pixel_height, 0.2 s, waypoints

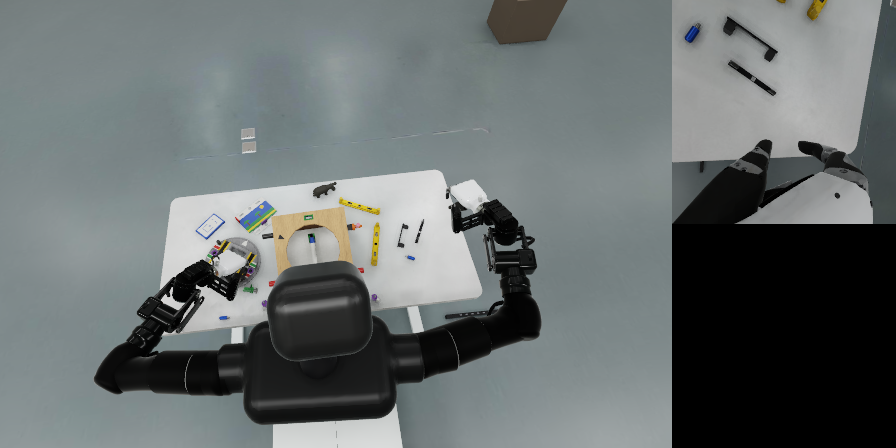R 362 978 627, -25 93 27, -22 -32 92, 25, tips -3 143 198, -3 171 212, -19 118 166, -41 123 160, -62 131 156. L -329 1116 420, 23 97 -10, 42 -1 91, 11, tips 13 124 200, 15 157 214, 27 115 170, 49 119 164, 70 124 158. Camera 1151, -1 87 49, 100 1 0

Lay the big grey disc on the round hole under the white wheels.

R448203174500500500505t500501499i500500500m500500500 L243276051500500500489r500500500
